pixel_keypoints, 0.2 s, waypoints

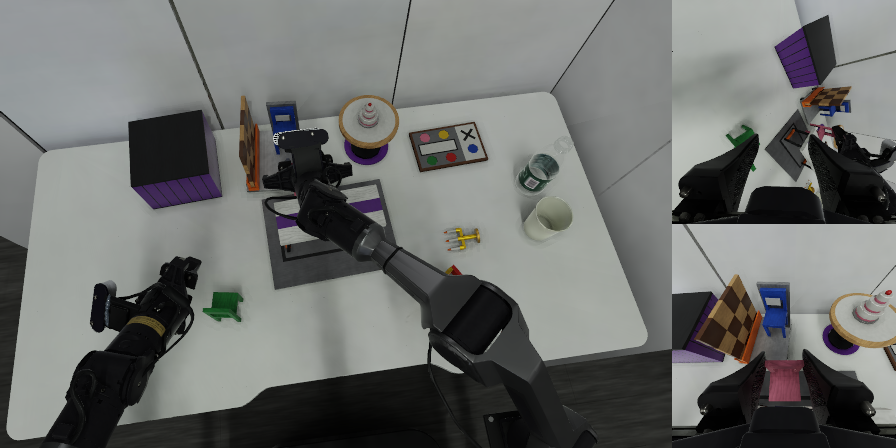R -63 -115 818, -19 -43 88, 98 -17 13, 46. L -240 93 706, 9 -39 92, 34 -85 -40, 65. Camera 860, 0 -37 -93

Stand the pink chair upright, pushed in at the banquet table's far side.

R471453515449420515480413511 L318653500358552498347618501
